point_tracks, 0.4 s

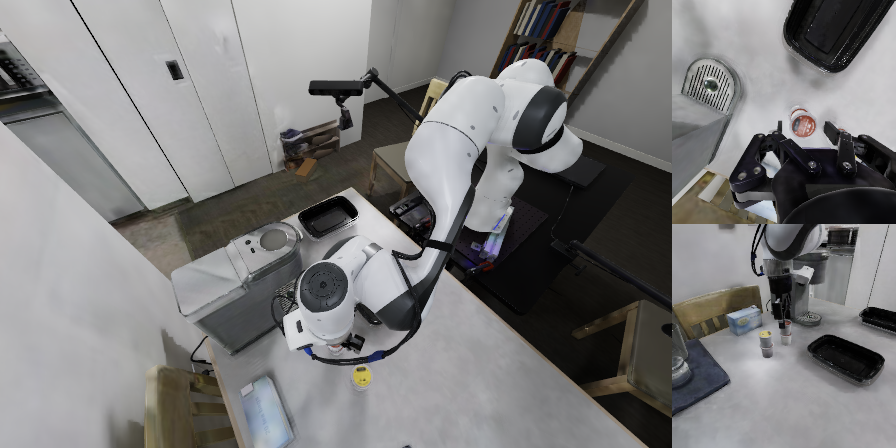R -2 287 617, 4 59 81, 89 35 -30, 75. Camera 746, 0 -66 -75
0: (332.8, 326.7, 0.519)
1: (318.9, 329.7, 0.631)
2: (352.5, 348.0, 0.602)

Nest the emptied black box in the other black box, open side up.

0: (338.2, 312.7, 0.496)
1: (320.9, 316.6, 0.609)
2: (359.1, 337.7, 0.579)
